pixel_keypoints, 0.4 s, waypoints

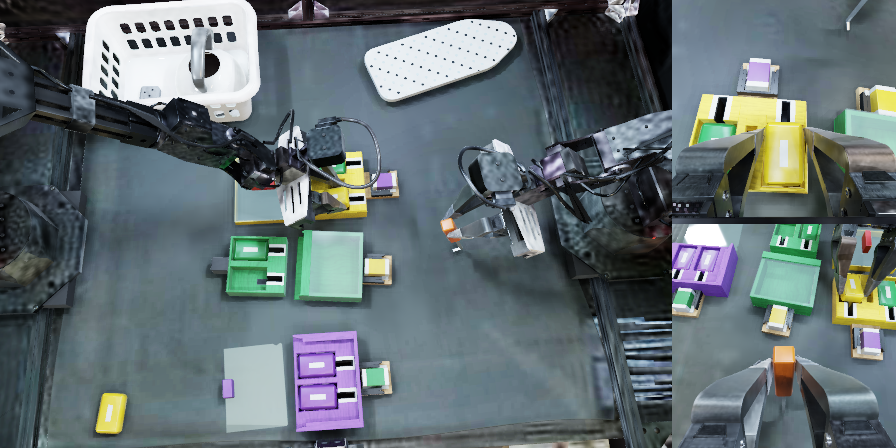R 160 2 742, -70 36 62, -17 -92 35, 16. L 4 -46 856, 69 24 68, 10 90 -42, 33. Camera 831, 0 -34 -94

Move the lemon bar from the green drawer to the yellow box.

R696450500617512504614492496 L446424497504466506503449489
